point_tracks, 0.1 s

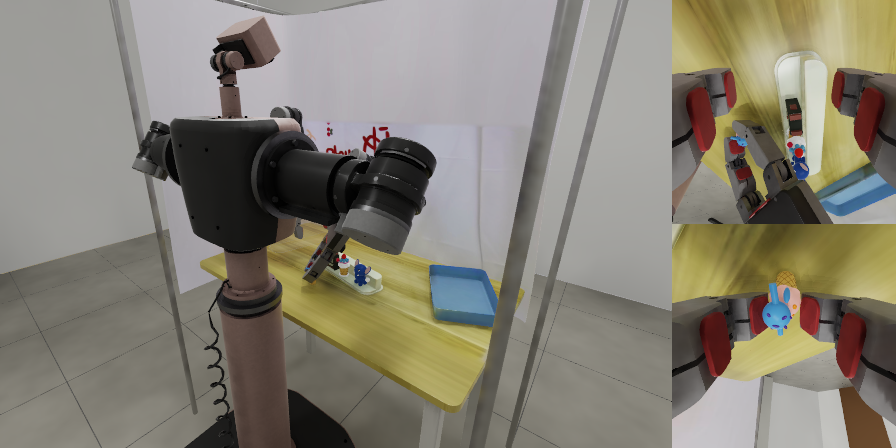R -94 174 1105, -55 78 31, -4 34 -94, 28. L -82 28 1230, 15 96 25, 87 -24 42, 106. Camera 572, 0 -94 -34
0: (327.4, 248.7, 1.068)
1: (309.1, 272.1, 1.127)
2: (307.4, 279.0, 1.082)
10: (308.8, 200.5, 1.200)
11: (329.0, 227.4, 1.256)
12: (298.8, 235.8, 1.204)

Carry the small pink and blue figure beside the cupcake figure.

0: (327.3, 248.7, 1.068)
1: (309.1, 271.9, 1.128)
2: (307.3, 279.3, 1.080)
10: (308.8, 200.4, 1.200)
11: (329.0, 227.4, 1.256)
12: (298.8, 235.8, 1.204)
